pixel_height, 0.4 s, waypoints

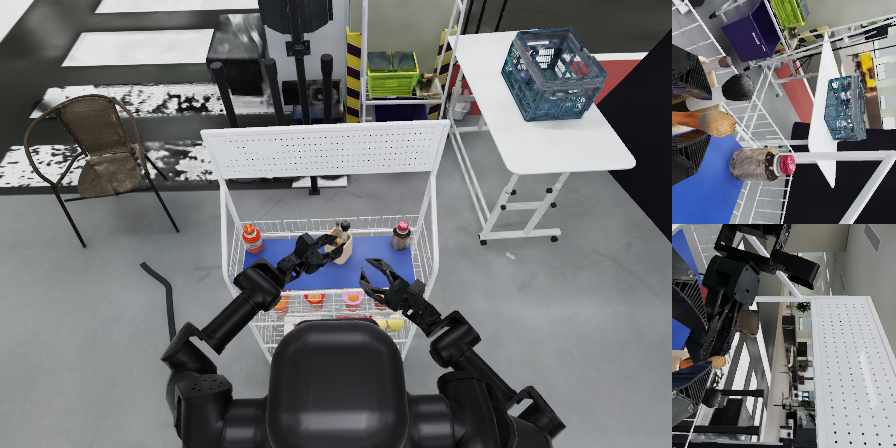R 65 1055 569, -72 0 70, 70 0 72, 39. L -16 1123 704, 66 35 66, 67 10 -73, 27. Camera 1277, -2 82 57, 100 2 0

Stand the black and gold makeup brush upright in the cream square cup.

R365267222500500500550 L326249173500500500501
